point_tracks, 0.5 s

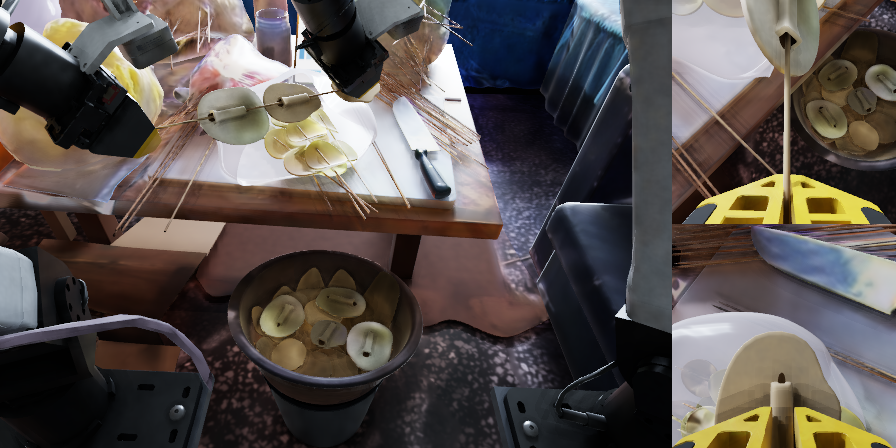R 28 -195 564, 26 17 95, 58 76 -30, 8. L -191 -86 425, 46 31 83, 64 53 -55, 1. Camera 798, 3 -73 -69
0: (333.2, 23.8, 0.450)
1: (350.9, 72.5, 0.568)
2: (363.5, 86.3, 0.560)
10: (18.6, 63.8, 0.325)
11: (151.4, 143.0, 0.419)
12: (143.4, 134.4, 0.431)

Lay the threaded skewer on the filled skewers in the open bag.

0: (297.1, 28.0, 0.426)
1: (322.1, 79.0, 0.544)
2: (333.9, 92.7, 0.537)
10: (18.3, 64.2, 0.325)
11: (150.9, 143.4, 0.419)
12: (143.2, 135.0, 0.430)
